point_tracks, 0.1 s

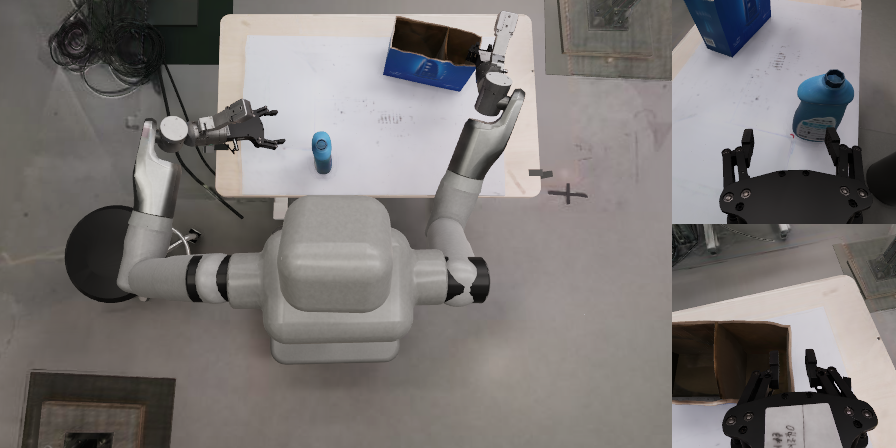R 383 -456 1188, 15 -69 71, 98 19 -2, 25. L -153 -245 1158, 86 -18 48, 26 96 -12, 70. Camera 1323, 1 -13 -99
0: (487.3, 69.3, 1.103)
1: (474.7, 47.0, 1.189)
2: (492.0, 50.2, 1.188)
10: (229.6, 131.1, 1.101)
11: (280.1, 143.9, 1.153)
12: (271.3, 110.9, 1.164)

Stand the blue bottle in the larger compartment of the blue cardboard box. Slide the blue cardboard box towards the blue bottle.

0: (487.3, 69.4, 1.103)
1: (474.8, 47.1, 1.189)
2: (491.9, 50.3, 1.188)
10: (239.5, 128.1, 1.101)
11: (288.4, 147.4, 1.148)
12: (284.9, 113.3, 1.159)
